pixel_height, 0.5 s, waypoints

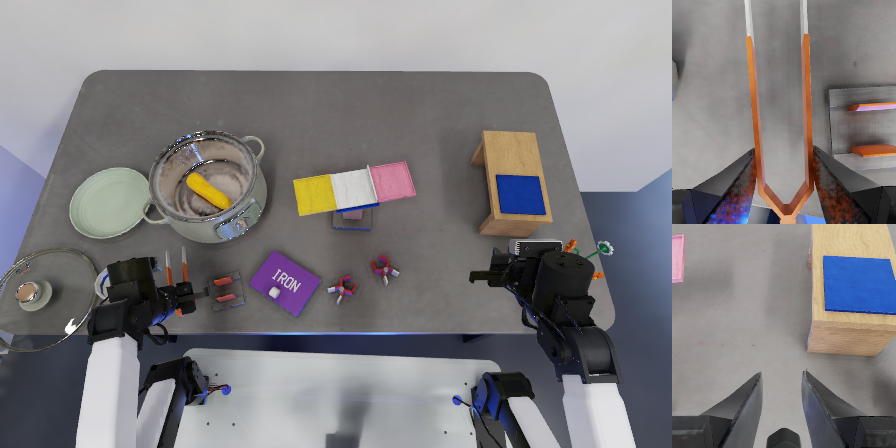R 306 654 239, 0 64 77, 100 0 0, 24. L -324 777 182, -6 93 36, 97 -3 22, 33. Camera 855, 0 91 41, 100 0 0

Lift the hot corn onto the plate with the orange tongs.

R503252202499499500501 L212305110489574498498
